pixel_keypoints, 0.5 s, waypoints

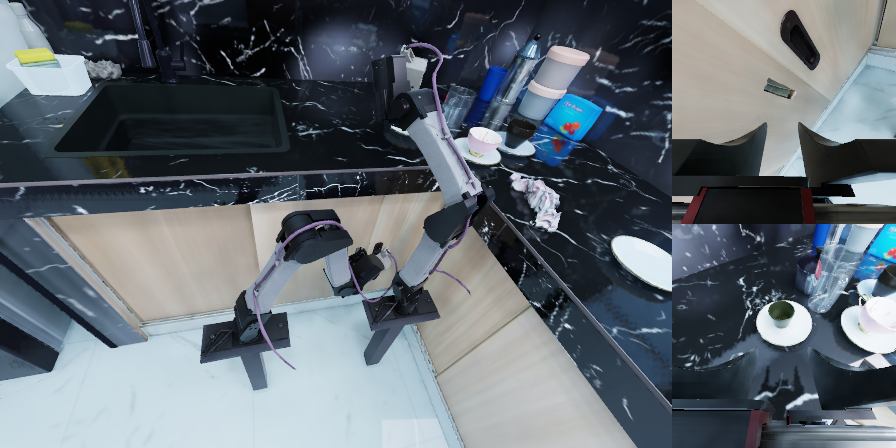R 187 -302 776, 44 -42 79, 88 39 -28, 80. L 59 141 988, 20 -29 94, 53 83 14, 49. Camera 416, 11 -68 -72

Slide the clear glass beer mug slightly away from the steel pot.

R554348500549332501584349498 L510583494521573496509546494
